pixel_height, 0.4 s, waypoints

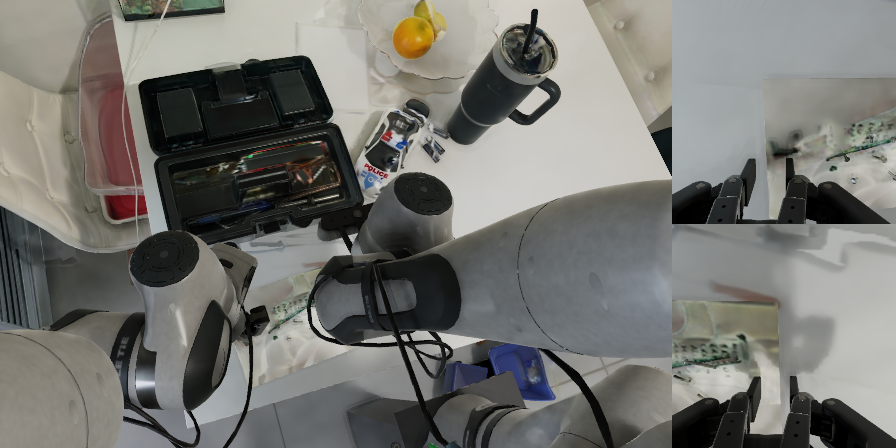R 164 841 140, -5 98 -19, 93 11 34, 30. L -31 840 65, 18 97 -16, 93 -12 35, 30. Camera 861, 15 94 31, 99 -16 0

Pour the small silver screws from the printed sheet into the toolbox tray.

R350301020500500500501 L235342020500502499499
